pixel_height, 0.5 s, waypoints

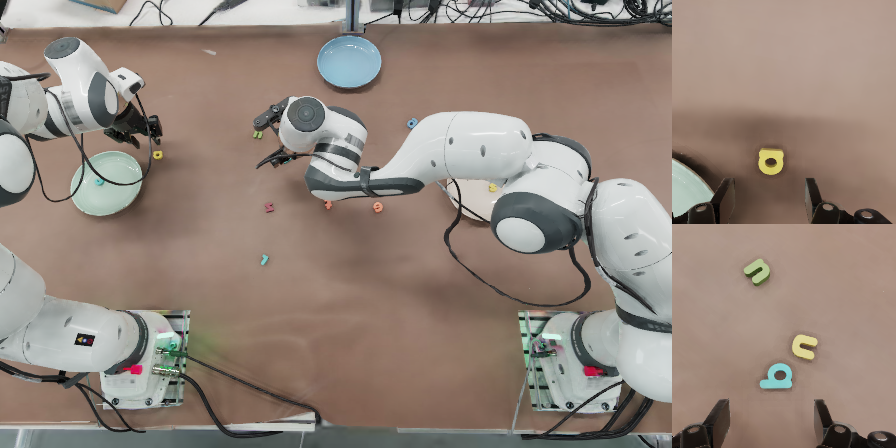R -143 966 541, -22 94 28, 79 0 62, 60. L -539 960 577, 1 100 0, 98 -1 19, 52. Camera 1036, -2 94 33, 100 2 0

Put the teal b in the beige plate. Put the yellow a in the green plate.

R289156033499500500499 L154147034500508501499
